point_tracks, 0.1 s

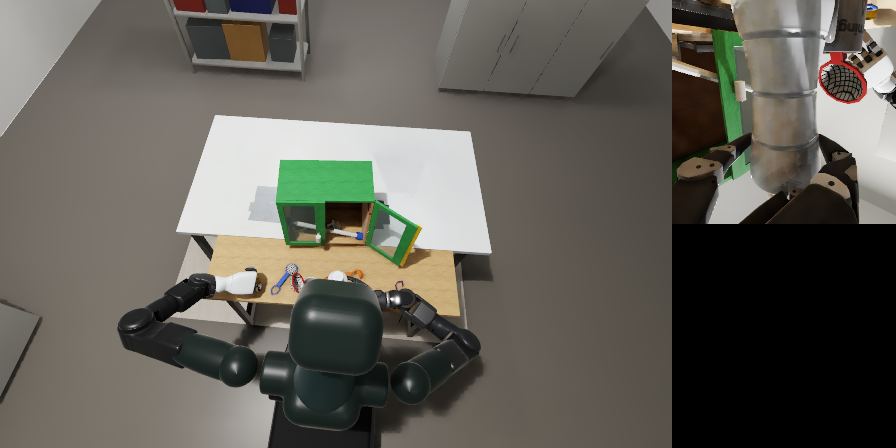R 7 203 1169, -76 -57 31, -65 65 -38, 56, tips 22 57 204, 18 131 202, 3 69 135, -20 76 137, -43 84 138. L -322 221 1298, 15 4 99, 97 16 -16, 50, tips 5 79 186, 9 148 181, 20 97 133, 42 104 129, 65 111 125. Camera 1277, 2 -49 -87
0: (365.1, 305.1, 1.131)
1: (345.0, 274.8, 1.183)
2: (330.7, 290.5, 1.155)
3: (0.022, 0.057, 0.204)
4: (0.018, 0.131, 0.202)
5: (0.003, 0.069, 0.135)
6: (-0.020, 0.076, 0.137)
7: (-0.043, 0.084, 0.138)
10: (238.4, 286.1, 1.179)
11: (260.6, 283.3, 1.292)
12: (243.7, 279.9, 1.303)
13: (0.005, 0.079, 0.186)
14: (0.009, 0.148, 0.181)
15: (0.020, 0.097, 0.133)
16: (0.042, 0.104, 0.129)
17: (0.065, 0.111, 0.125)

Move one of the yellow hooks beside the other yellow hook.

0: (364.7, 305.4, 1.131)
1: (340.7, 279.4, 1.175)
2: (334.8, 285.9, 1.163)
3: (0.022, 0.056, 0.204)
10: (238.3, 285.3, 1.179)
11: (261.2, 282.6, 1.291)
12: (243.2, 278.6, 1.303)
13: (0.005, 0.078, 0.186)
